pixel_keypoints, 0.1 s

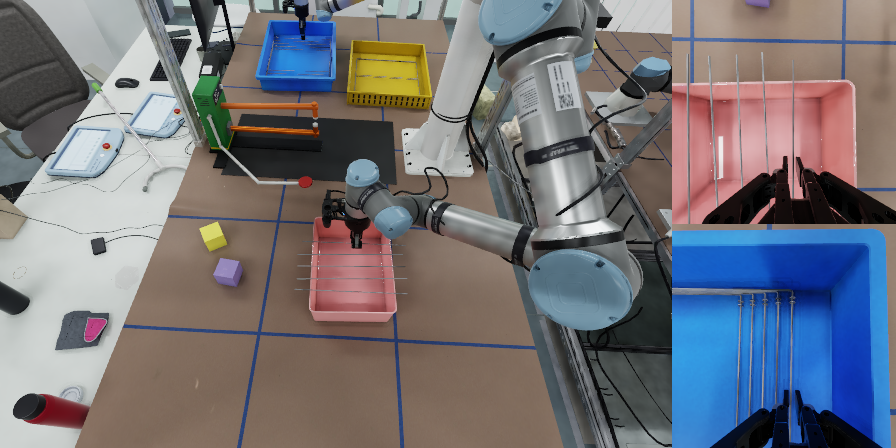R -184 -1048 1925, -2 57 82, 2 -82 57, 14. L 58 58 1054, -2 57 82, 3 -82 58, 17. Camera 1007, 2 -58 -82

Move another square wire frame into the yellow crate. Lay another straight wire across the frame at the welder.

R466187500467223503468220498 L521494501519524496519532505
